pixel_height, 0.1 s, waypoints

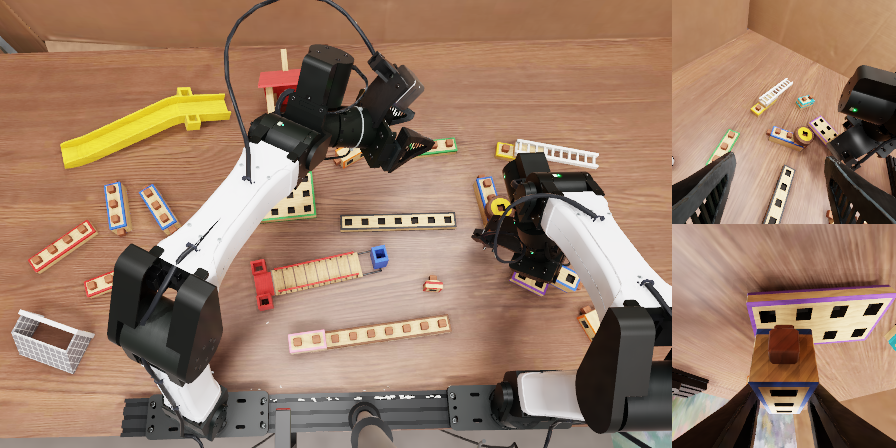R 351 780 204, 42 90 -12, 47 -10 87, 31. L 117 620 372, 88 42 20, 34 -27 -90, 65. Camera 872, -1 94 34, 100 1 0

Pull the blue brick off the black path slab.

R546267091500500499469 L416130252499500501500
